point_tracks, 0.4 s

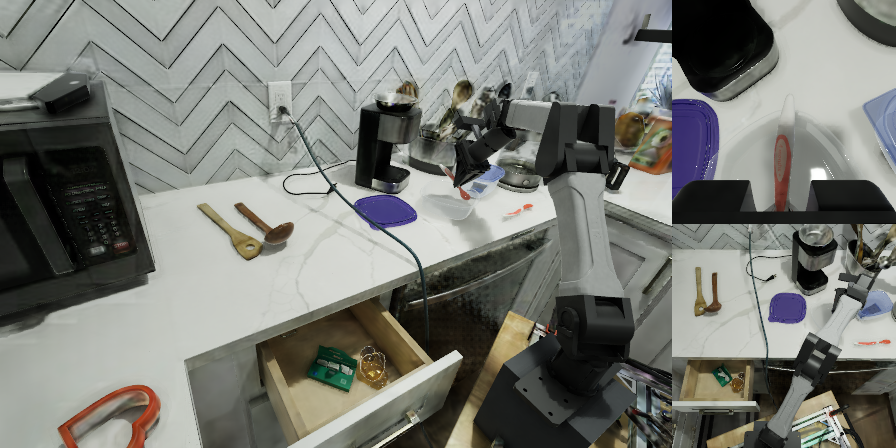R 356 -115 946, -41 40 82, 89 -3 46, 9. Camera 474, 5 -84 -53
0: (491.2, 161.1, 0.848)
1: (454.7, 184.2, 0.939)
2: (461.7, 184.5, 0.952)

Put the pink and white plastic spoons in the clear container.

0: (487.0, 173.2, 0.867)
1: (453.1, 197.1, 0.956)
2: (458.0, 197.4, 0.965)
